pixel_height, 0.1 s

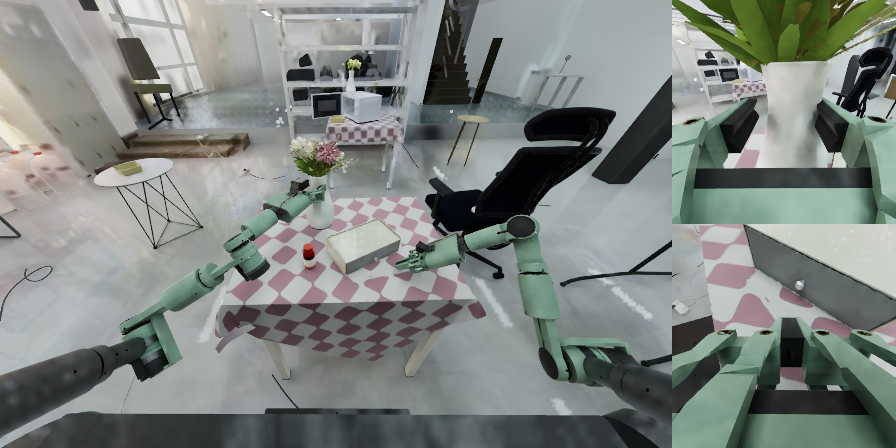R 213 558 469, -66 70 25, 36 0 93, 0. L -73 355 646, 48 5 88, 88 -1 -48, 55. Camera 615, 0 63 78, 100 1 0

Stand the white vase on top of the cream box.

R401265056500500500501 L329188260500506500460
